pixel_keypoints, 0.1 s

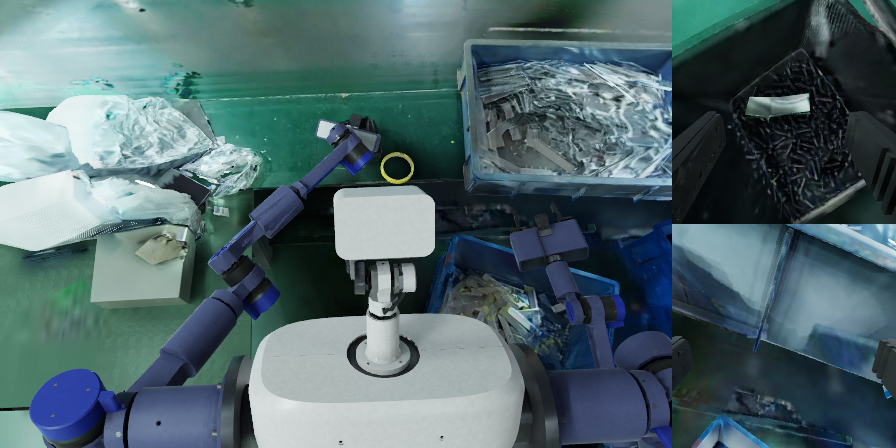R 487 -29 1202, -2 -74 67, 94 -24 -23, 82. L 50 -234 1316, 17 -15 97, 95 28 -12, 52. Camera 1218, -1 -35 -94

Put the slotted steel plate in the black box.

R712539500676490500719475500 L501372473520382476498369475
